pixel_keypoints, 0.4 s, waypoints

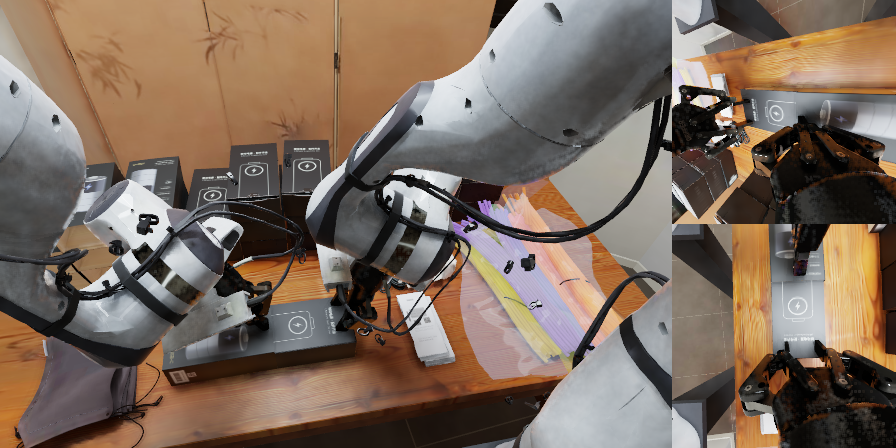R 7 160 767, -37 70 61, -18 -70 69, 50. L -127 171 745, 41 58 70, -89 42 18, 0. Camera 720, 0 -71 -70

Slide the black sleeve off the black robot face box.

R533573502510664500502611504 L373604500411656499418651500
